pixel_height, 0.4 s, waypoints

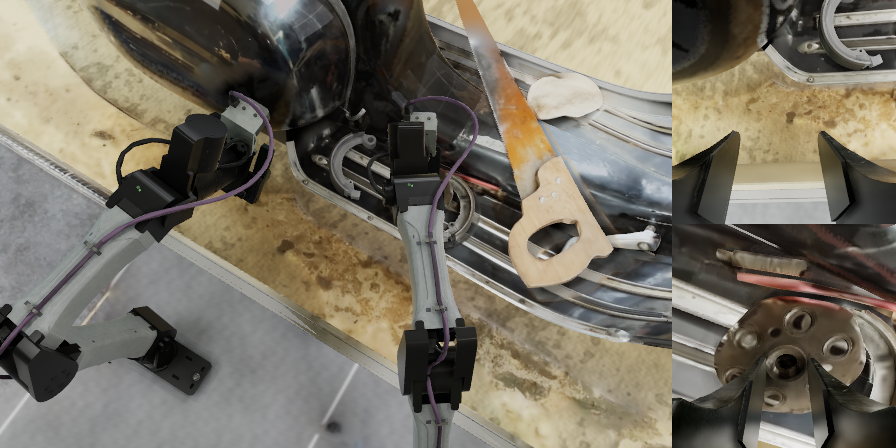R 154 984 494, 23 77 59, 97 -17 -16, 34. L -145 861 477, 42 57 70, 83 6 -55, 66. Camera 1336, 0 92 39, 100 0 0

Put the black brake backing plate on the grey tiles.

R418199405496501501482 L283152455513491501487
